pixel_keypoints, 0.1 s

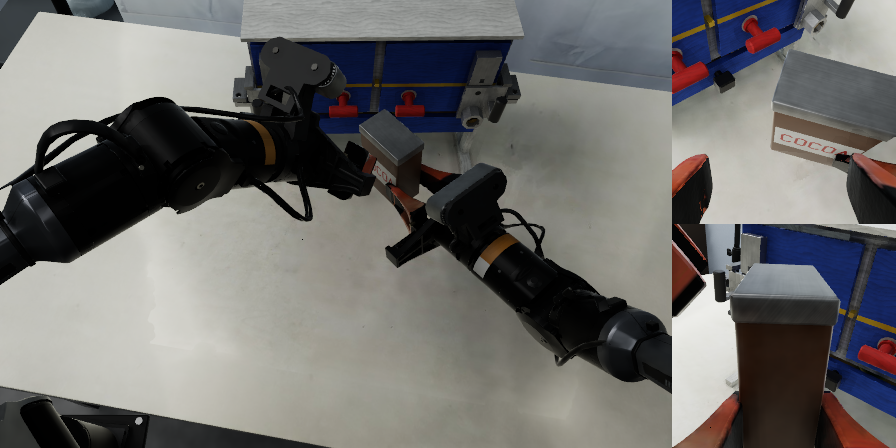R 85 -50 602, -58 -59 56, 80 -54 25, 38. L 3 -81 554, 53 -12 84, 78 46 -42, 70. Camera 704, 1 -47 -88

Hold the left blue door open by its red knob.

R677532520599438521629417513 L483352591542373621476353580
